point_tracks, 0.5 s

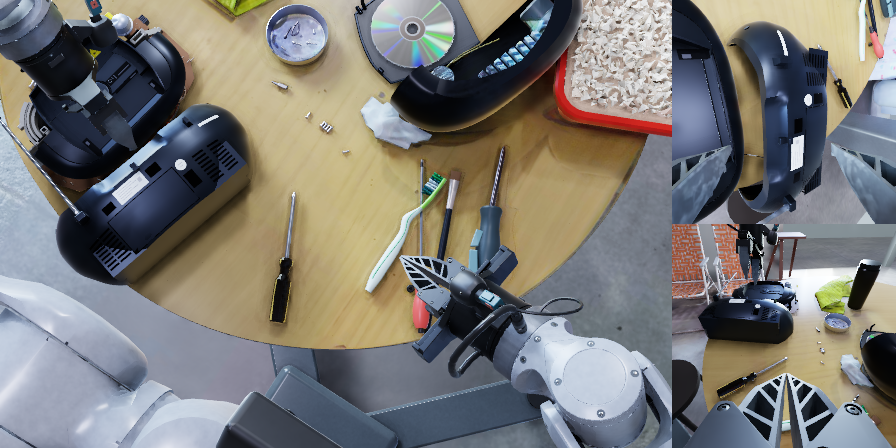R 79 42 881, -63 -47 62, 68 -71 16, 0. L -271 -111 983, 35 57 75, 57 50 -65, 83. Camera 1080, 0 -22 -98
0: (491.4, 322.9, 0.807)
1: (402.3, 269.6, 0.879)
2: (414.6, 256.4, 0.882)
10: (51.8, 61.7, 0.894)
11: (129.9, 150.9, 0.950)
12: (96.4, 115.0, 1.017)

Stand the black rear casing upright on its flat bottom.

0: (490.9, 323.0, 0.807)
1: (401.7, 269.9, 0.880)
2: (414.0, 256.6, 0.883)
10: (67.7, 89.4, 0.924)
11: (144.0, 175.7, 0.970)
12: (114.5, 143.3, 1.043)
